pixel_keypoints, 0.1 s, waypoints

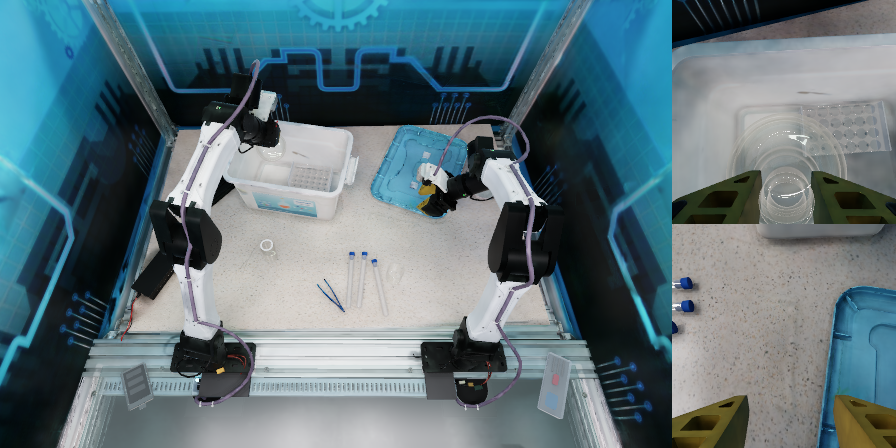R 231 -65 989, -68 23 70, 20 -85 48, 40. L -180 -232 964, 14 -10 98, 97 20 -12, 22. Camera 959, 0 -50 -87

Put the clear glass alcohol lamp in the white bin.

R626443499584480497586448501 L415358553437366547424363546
